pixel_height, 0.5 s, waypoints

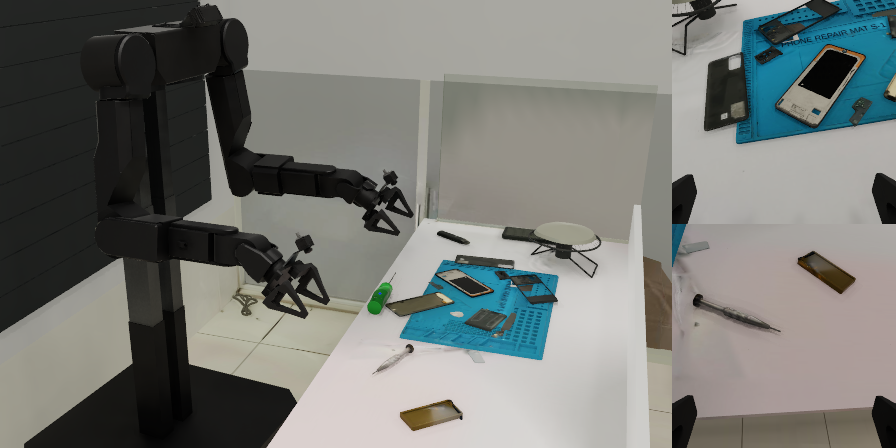R -45 674 1372, 74 53 -41, -40 -15 -90, 99. L 171 673 1854, 80 52 -29, -42 15 -89, 99. Base. Camera 797, 0 34 94, 100 0 0

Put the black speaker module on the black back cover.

R313305123500500500500 B524497489
